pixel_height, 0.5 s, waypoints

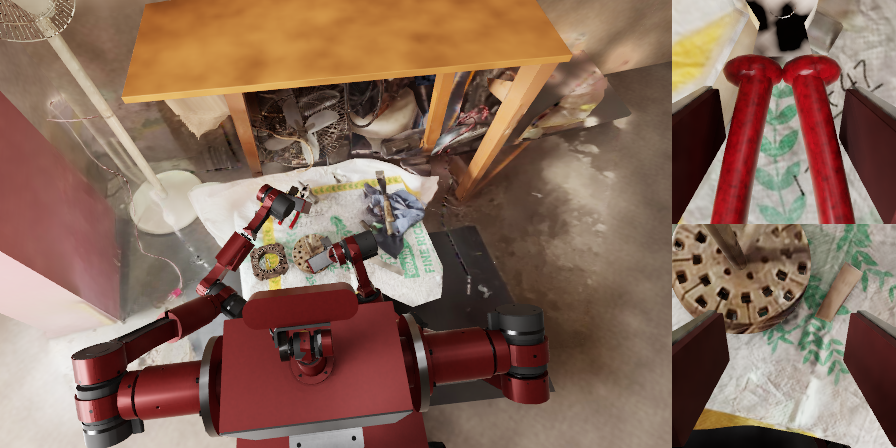R -46 1109 551, -11 89 45, 88 -13 46, 53. L -173 1177 792, 21 87 45, 91 -1 -41, 51. Camera 1256, -2 86 51, 100 3 0

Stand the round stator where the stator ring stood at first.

R373255161498502500499 L330205068501501500459
